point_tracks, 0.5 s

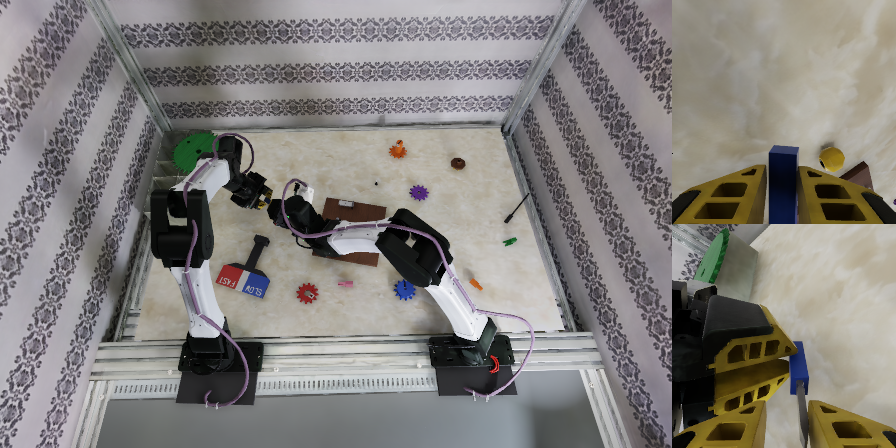R -164 -49 1037, -59 -39 70, 67 25 70, 20. L -205 -71 1077, 39 27 88, 55 -83 1, 14. Camera 957, -1 -50 -87
0: (299.8, 223.5, 0.953)
1: (271.6, 204.7, 1.023)
2: (282.7, 208.6, 1.051)
10: (240.0, 184.6, 0.971)
11: (268.7, 194.6, 1.077)
12: (262.2, 204.3, 1.077)

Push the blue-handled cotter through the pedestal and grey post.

0: (297.8, 223.3, 0.972)
1: (272.8, 206.3, 1.050)
2: (278.6, 208.4, 1.064)
10: (240.1, 185.2, 0.971)
11: (267.5, 197.2, 1.077)
12: (263.7, 202.9, 1.077)
